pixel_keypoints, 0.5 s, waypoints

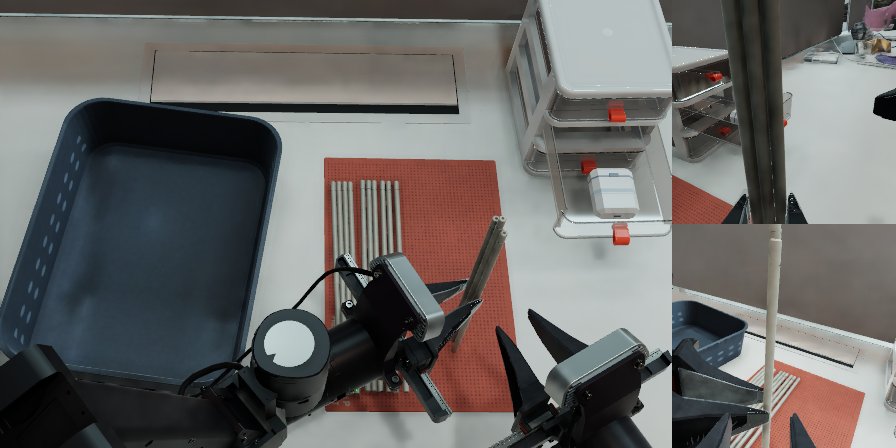R 156 91 741, -49 -75 45, 87 -44 22, 27. L 113 67 799, 87 -40 30, 50 76 -41, 17. Camera 861, 5 -49 -87

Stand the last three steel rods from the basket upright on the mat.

R765825505652659501703618502 L510705508631625504619598495
